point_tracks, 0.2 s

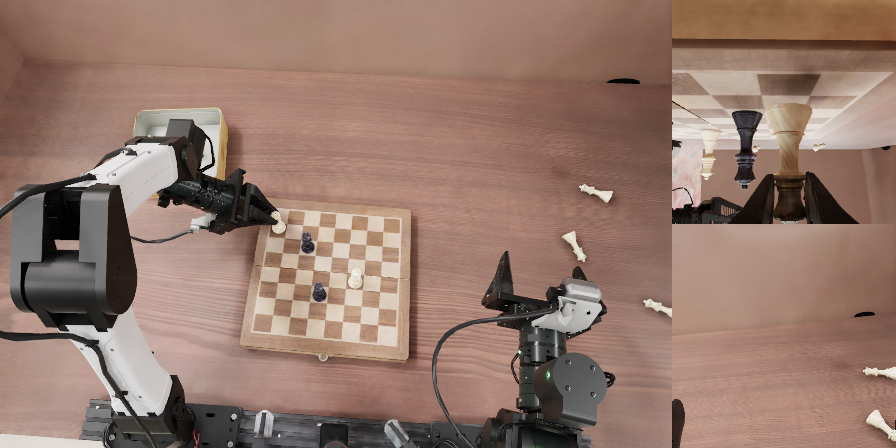R 293 63 656, 19 -87 45, 98 20 -2, 96. L -114 -13 811, 78 30 54, 5 -91 42, 16. Camera 809, 0 -43 -90
0: (541.1, 350.8, 0.602)
1: (499.9, 259.5, 0.658)
2: (579.9, 276.0, 0.655)
10: (209.1, 194.3, 0.746)
11: (273.3, 207.8, 0.819)
12: (271.1, 226.0, 0.804)

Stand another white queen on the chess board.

0: (541.1, 350.8, 0.602)
1: (500.0, 259.5, 0.657)
2: (580.0, 275.9, 0.655)
10: (209.3, 197.3, 0.753)
11: (271.8, 214.8, 0.824)
12: (270.5, 225.1, 0.815)
